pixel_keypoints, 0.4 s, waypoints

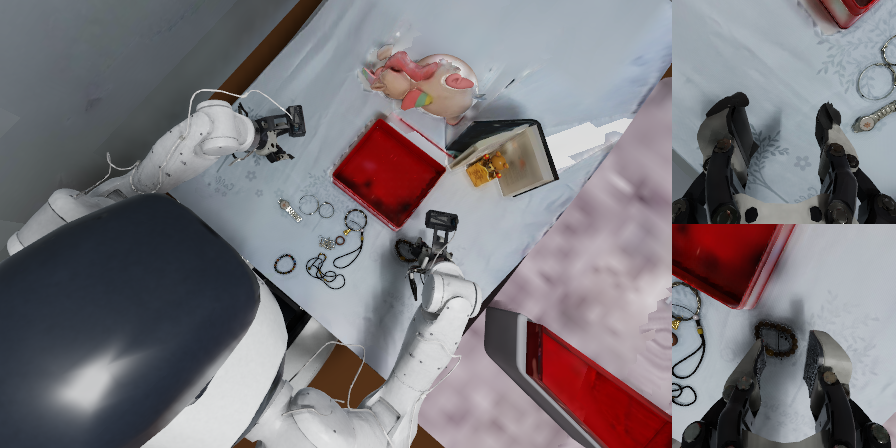R 236 47 976, 2 -41 91, 98 17 5, 36. L -131 -210 998, 49 -5 87, 19 98 -5, 55. Camera 1102, 0 -13 -99

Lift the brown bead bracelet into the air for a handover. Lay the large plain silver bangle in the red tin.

R610548545580536542595535550 L461433539474462545476439546
